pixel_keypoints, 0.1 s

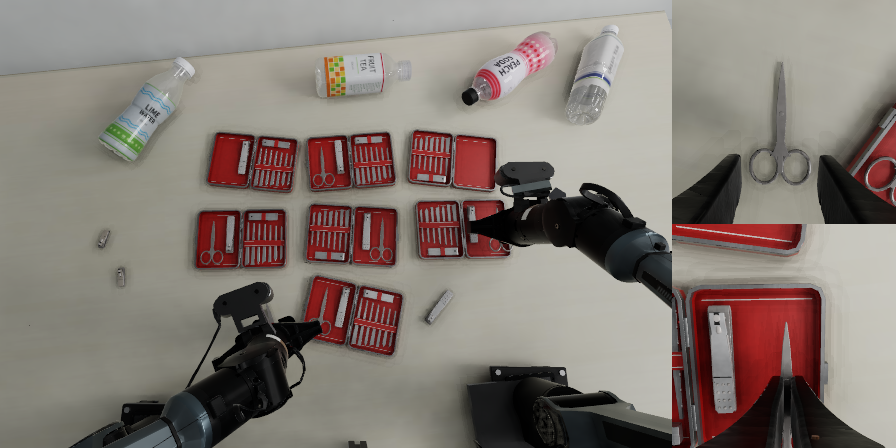R 295 6 680, 1 5 100, 100 -1 -1, 5. L -106 182 634, -9 6 99, 94 -34 10, 42. Camera 702, -1 -24 -97

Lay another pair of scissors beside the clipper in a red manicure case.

R695500508656505507667505507 L430693500453654499420672500
